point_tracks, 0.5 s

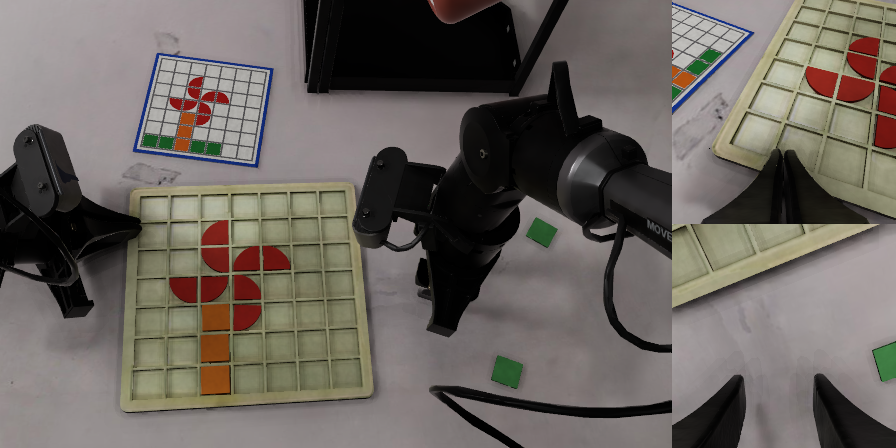R 92 42 740, -17 40 90, 27 -86 43, 38. L -197 5 751, 70 -1 71, 40 83 -39, 0. Camera 702, 10 -45 -89
0: (479.6, 216.2, 0.632)
1: (429.7, 297.9, 0.728)
2: (443.1, 242.5, 0.753)
10: (-4.3, 230.5, 0.666)
11: (128.1, 237.9, 0.747)
12: (121.7, 220.0, 0.755)

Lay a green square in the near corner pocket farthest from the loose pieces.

0: (574.4, 186.5, 0.652)
1: (503.2, 260.9, 0.751)
2: (522.2, 209.9, 0.774)
10: (-6.8, 248.0, 0.676)
11: (119.2, 260.9, 0.762)
12: (113.0, 243.5, 0.771)
